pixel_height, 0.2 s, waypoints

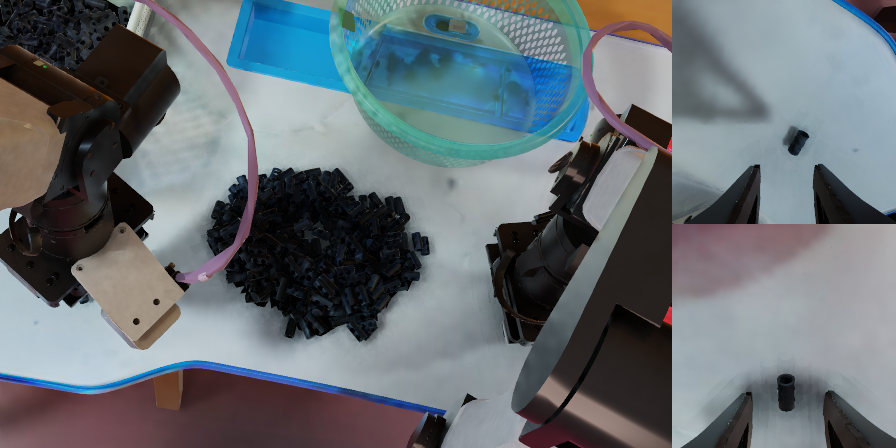R 273 745 267, 0 100 0, 15 0 -99, 36. L -96 711 272, 1 100 0, -64 1 -77, 27. Camera 759, 14 90 41, 99 -15 0

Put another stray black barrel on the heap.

R512313014500499500500 L081274049499500501501
